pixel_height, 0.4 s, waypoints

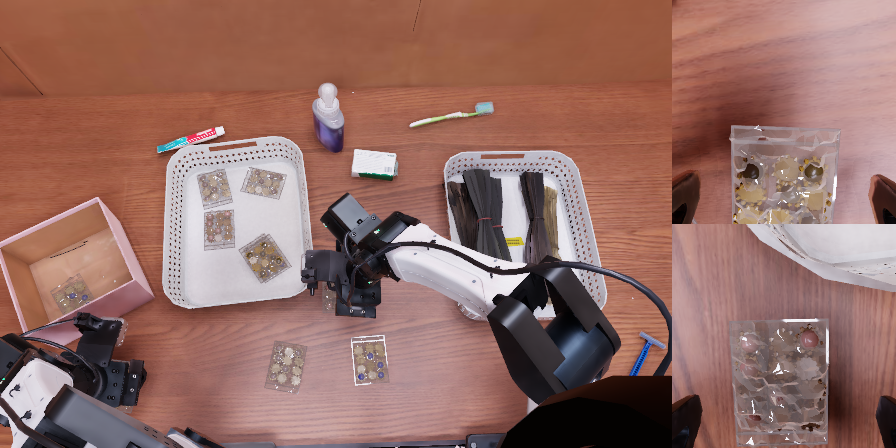R 19 850 275, -26 96 2, 0 -2 100, 84. L -365 865 127, 4 97 25, 99 -1 -10, 82. Camera 896, 0 91 42, 100 0 0

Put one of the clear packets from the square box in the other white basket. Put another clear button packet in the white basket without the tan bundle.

R347298004496503496501 L125379002499501499501
